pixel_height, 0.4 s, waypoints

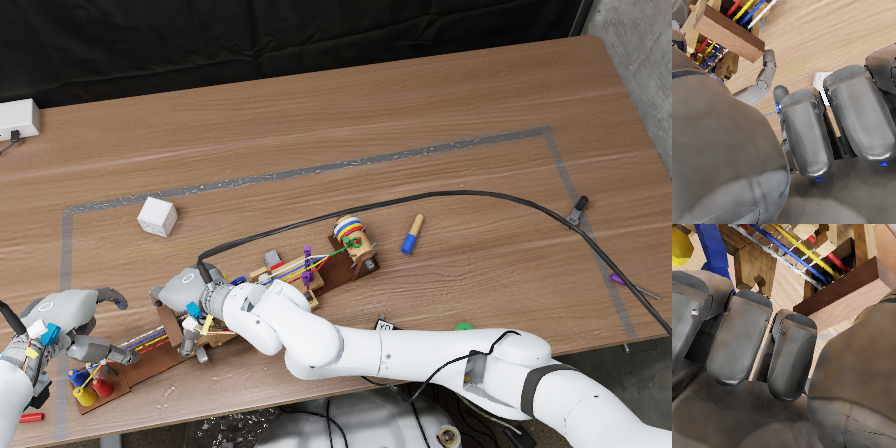R -264 1025 344, -14 98 -13, 48 -5 -88, 91, tips -76 -111 232, -75 -220 232, -30 -145 134, -9 -147 131, 10 -153 122. L -327 931 299, 26 96 -3, -38 14 91, 78, tips -72 124 225, -72 217 225, -30 153 127, -9 155 123, 10 160 115. Camera 1131, 0 88 47, 100 0 0

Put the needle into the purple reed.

R178319136500500500503t500499500i500501500m500500500r500500500 L122335200500500500502t500500500i500499500r500500500
